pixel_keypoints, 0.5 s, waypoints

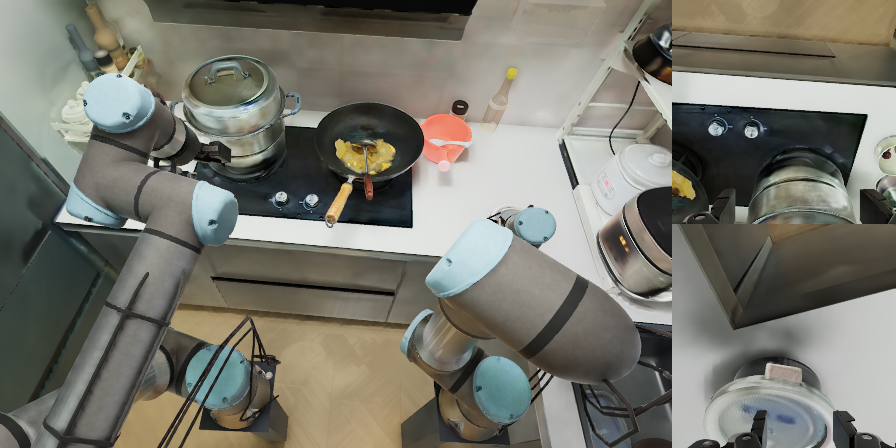R 480 25 1088, 24 7 97, -92 -31 25, 49. L -278 -128 804, 1 8 100, -100 -2 1, 87. Camera 1031, 1 -55 -84

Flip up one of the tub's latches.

R677527490688530485660510490 L343383500339407500393408500
